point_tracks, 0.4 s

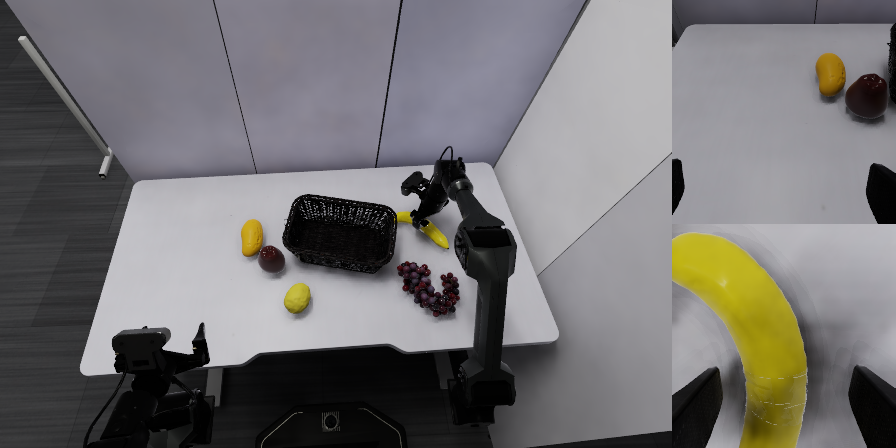R 258 -19 1073, -8 49 87, 69 -60 41, 70. L -312 208 698, -10 -44 89, 99 -4 9, 100. Camera 925, 0 -55 -84
0: (436.9, 194.7, 0.969)
1: (414.6, 226.9, 1.055)
2: (432.8, 208.6, 1.091)
10: (150.7, 384.7, 0.591)
11: (205.1, 330.5, 0.703)
12: (140.2, 334.6, 0.692)

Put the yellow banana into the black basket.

0: (434.3, 198.8, 0.981)
1: (414.1, 231.8, 1.064)
2: (431.3, 213.2, 1.102)
